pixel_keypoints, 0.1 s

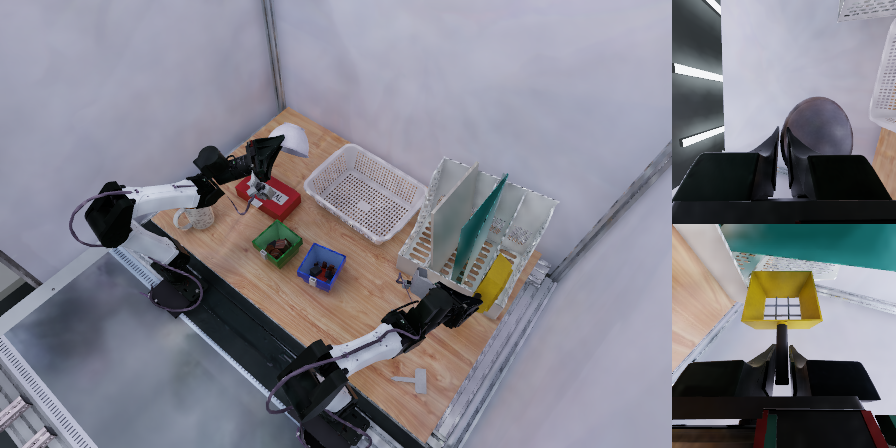R 342 199 1089, 73 -27 63, 24 -76 -60, 17. L -147 -220 1178, 95 -30 -11, 23 40 89, 6. Camera 1235, 0 -55 -84

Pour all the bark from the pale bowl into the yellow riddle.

R621639503645608496649600505 L405400500448382497445375503
